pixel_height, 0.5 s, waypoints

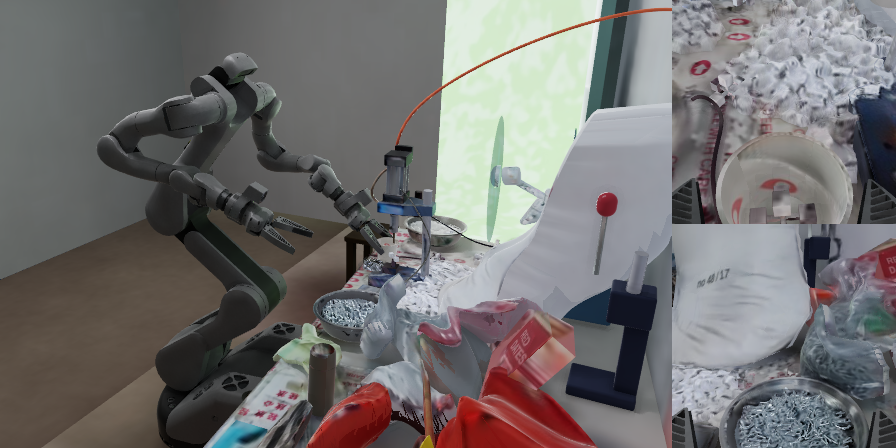R -100 639 1605, 87 37 -32, -35 1 -94, 119. L 180 811 2000, 69 66 -30, -39 0 -92, 109. Camera 877, 0 34 94, 100 0 0

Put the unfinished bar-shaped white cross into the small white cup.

L384234111500499500499
